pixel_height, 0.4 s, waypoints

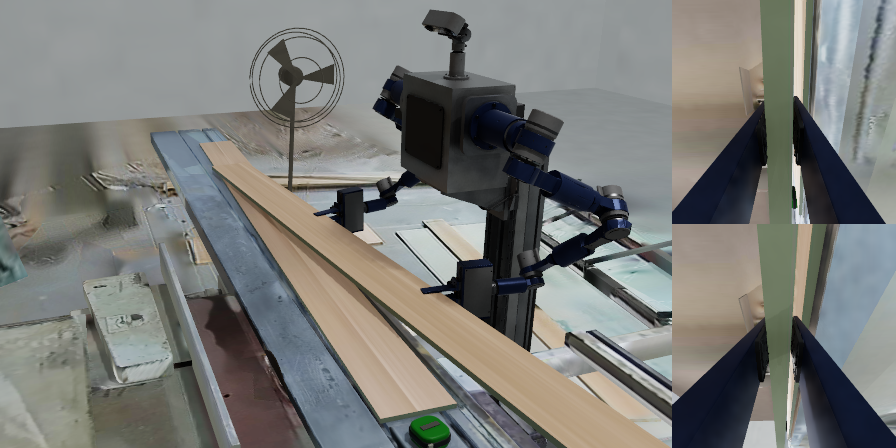R -60 826 2330, -86 1 -51, 2 100 -1, 15. L 234 811 1684, -98 1 -21, 2 100 -2, 15. Camera 865, 0 34 94, 100 0 0

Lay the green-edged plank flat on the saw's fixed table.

R318213055503500492485 L426290070504500492485
